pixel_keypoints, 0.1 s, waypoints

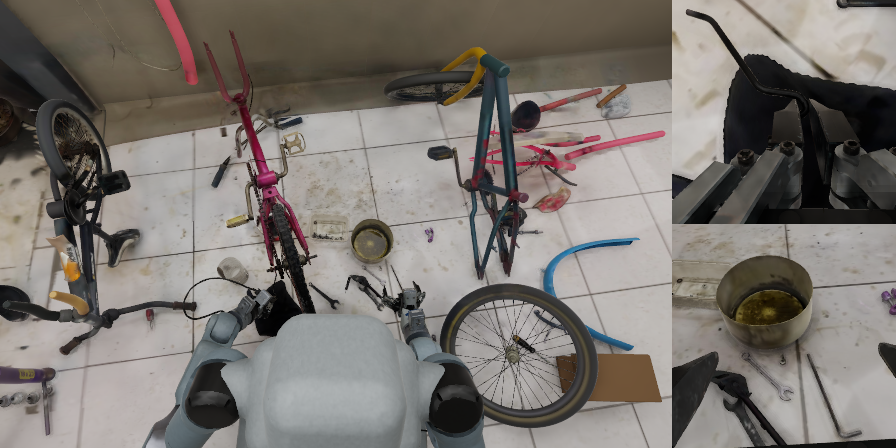R 217 206 1241, -9 -54 83, 99 -11 4, 101. L -234 285 1370, 39 -13 91, 76 60 -25, 8. Camera 1463, 0 -34 -94

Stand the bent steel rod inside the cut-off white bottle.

L405626425428608431424605430
